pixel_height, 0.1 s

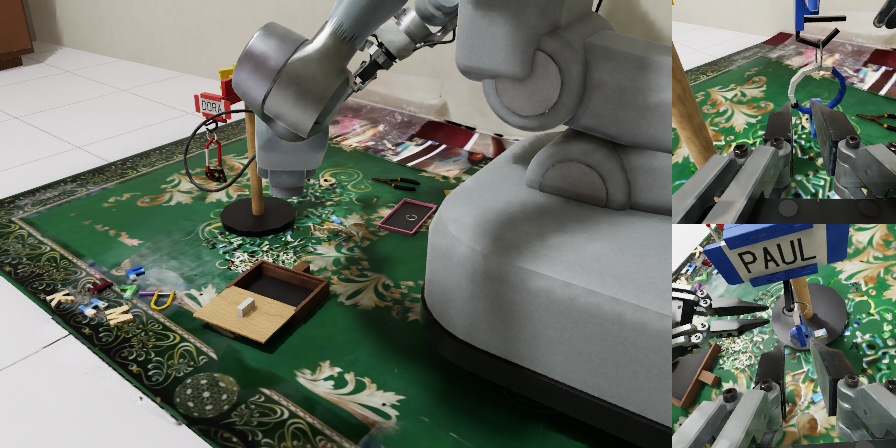R -8 425 1304, -71 70 -9, 7 20 98, 20. L -74 474 1261, 3 22 97, 100 2 -3, 16. Camera 696, 0 48 88, 100 1 0

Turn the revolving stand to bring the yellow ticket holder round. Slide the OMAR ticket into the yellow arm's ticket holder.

R346110258501499500532 L309131232498491498516
